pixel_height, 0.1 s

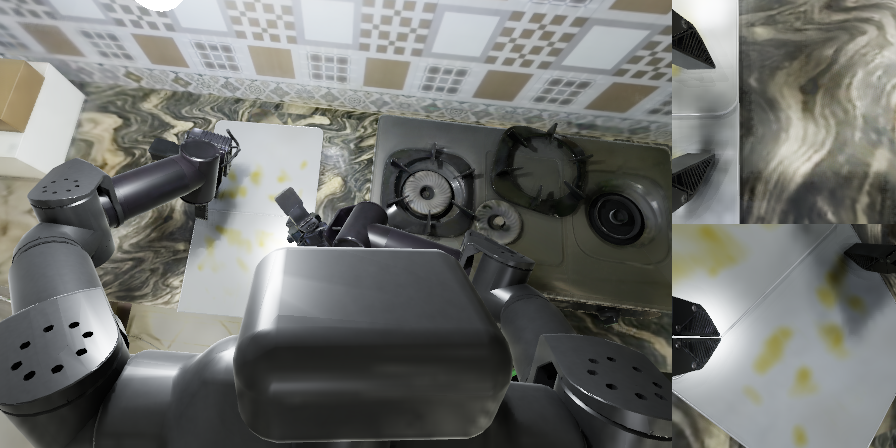R -116 932 277, -36 82 44, 77 0 64, 0. L -357 936 316, -29 91 -29, 11 34 94, 76. Camera 959, 0 96 28, 100 0 0

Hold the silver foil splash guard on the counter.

R295223024499500499500 L207207026499502500499
